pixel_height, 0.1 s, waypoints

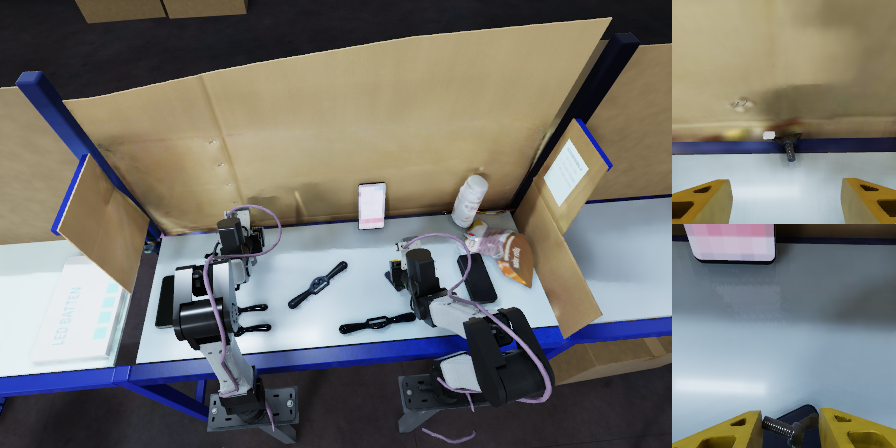R 165 913 498, -14 59 79, 98 0 17, 25. L -278 909 601, -7 55 83, 100 0 8, 49. Camera 970, -2 82 57, 100 2 0

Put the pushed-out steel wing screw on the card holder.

R401266040499500500498 L247231062500501500501
